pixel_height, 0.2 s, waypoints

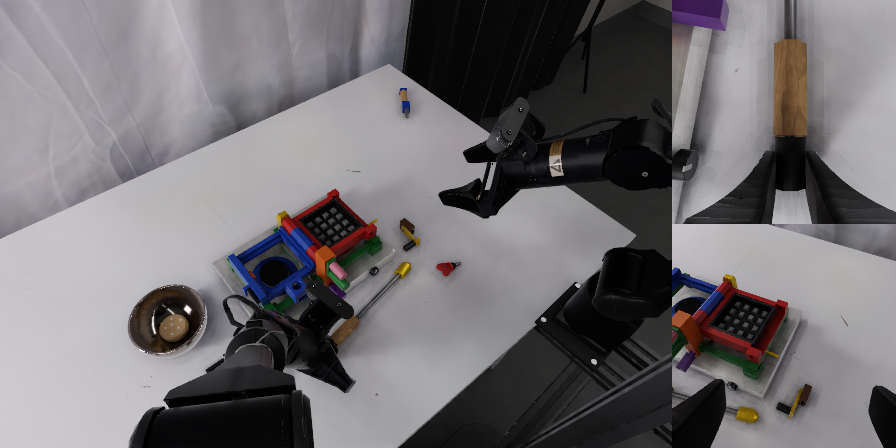R 187 470 452, -68 60 42, 51 -2 86, 92. L -22 677 263, 28 91 30, 74 0 -67, 18. Camera 697, 0 79 61, 100 0 0

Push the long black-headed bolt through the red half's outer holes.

R462176227500500500499 L322343045502501499485
